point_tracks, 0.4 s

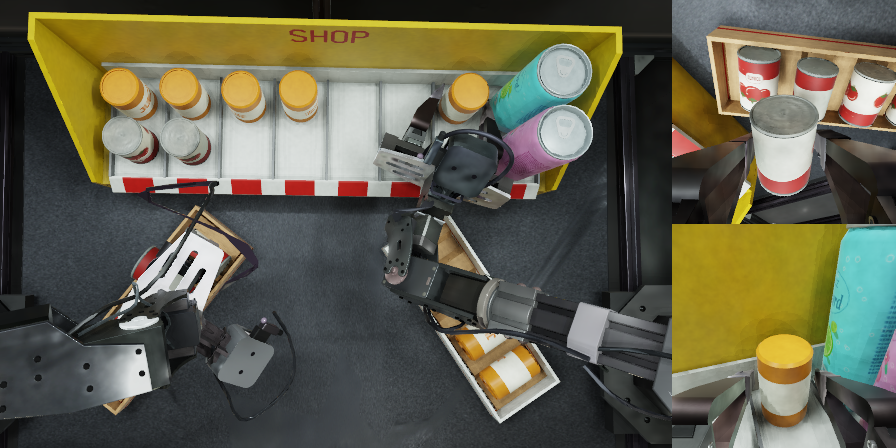R 146 -142 592, 34 -91 24, 94 35 0, 49. L -190 61 581, -27 -15 95, -54 84 -2, 40. Camera 708, 3 -5 -100
0: (431.8, 193.7, 0.563)
1: (434.3, 90.2, 0.592)
2: (490.7, 111.3, 0.592)
10: (162.0, 310.8, 0.466)
11: (153.7, 300.4, 0.580)
12: (182.4, 255.8, 0.581)

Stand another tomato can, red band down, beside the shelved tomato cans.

0: (421.8, 217.4, 0.552)
1: (425.1, 110.8, 0.581)
2: (481.3, 131.7, 0.581)
10: (183.2, 329.9, 0.444)
11: (185.6, 280.1, 0.559)
12: (182.7, 241.0, 0.538)
